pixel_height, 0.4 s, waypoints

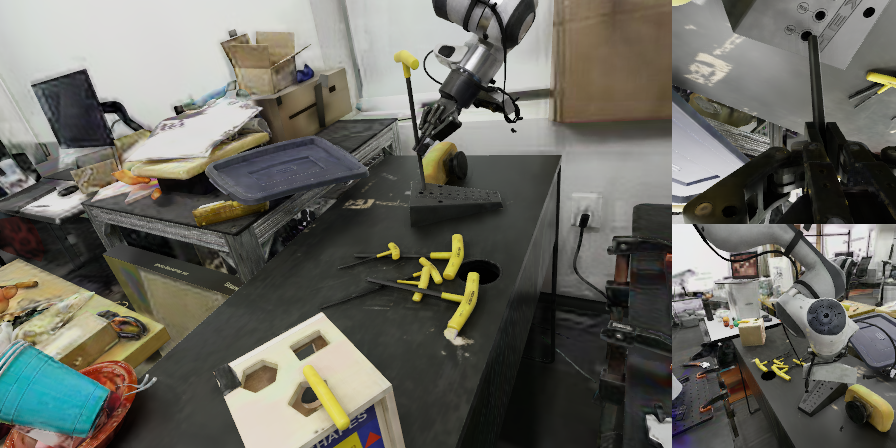R 115 314 858, -69 70 -17, 25 0 -97, 10. Camera 463, -11 47 88, 98 22 0

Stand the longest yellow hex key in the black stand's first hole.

R419149146501500499490
